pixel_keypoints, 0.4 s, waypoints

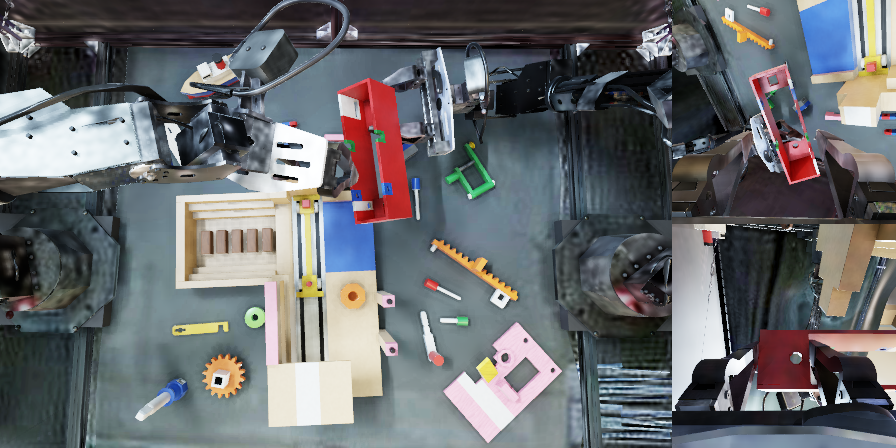R 63 -168 580, -98 12 -15, 13 99 -3, 46. L -11 -60 464, 59 -2 80, -79 -18 58, 61. Camera 699, 0 -12 -99

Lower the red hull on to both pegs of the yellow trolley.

R618321500542320499544341501 L447395609487419586540395585
